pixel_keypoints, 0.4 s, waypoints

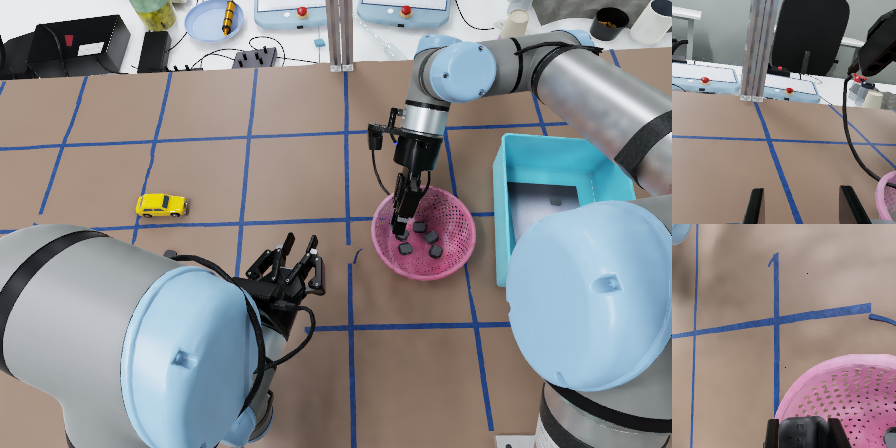R 115 3 743, -19 93 32, 4 -32 95, 29. L -60 30 699, 29 -77 57, 94 11 -33, 42. Camera 806, -5 -42 -91

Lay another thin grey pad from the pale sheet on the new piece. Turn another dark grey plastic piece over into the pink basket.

R590443475581517566578505521 L421604497454522527424531527
